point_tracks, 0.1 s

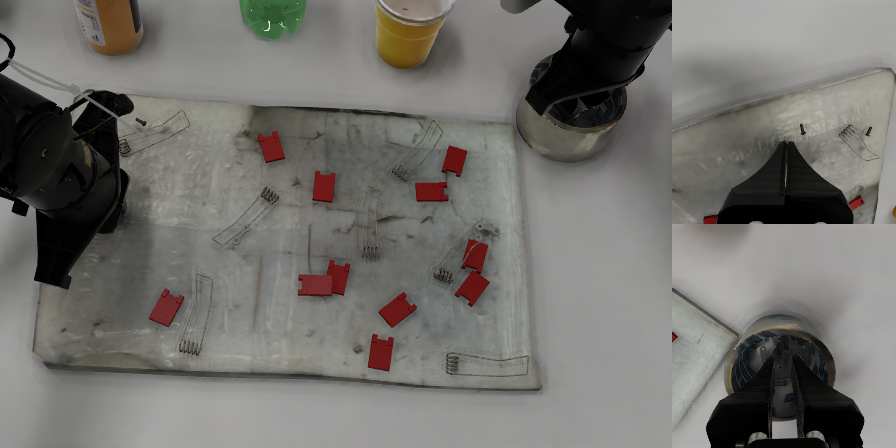R 209 -111 822, -7 36 93, 80 -53 27, 14. L -184 -11 756, 5 20 98, 24 -95 18, 0. Camera 710, 7 -44 -89
0: (624.1, 19.5, 0.710)
1: (560.8, 106.8, 0.817)
2: (589.3, 87.4, 0.826)
10: (55.8, 172.4, 0.638)
11: (110.7, 198.3, 0.757)
12: (103.6, 222.0, 0.754)

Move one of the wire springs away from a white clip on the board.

0: (628.8, 10.9, 0.702)
1: (564.2, 99.4, 0.809)
2: (593.1, 80.0, 0.818)
10: (53.5, 187.4, 0.648)
11: (105.1, 216.9, 0.766)
12: (97.9, 240.2, 0.762)
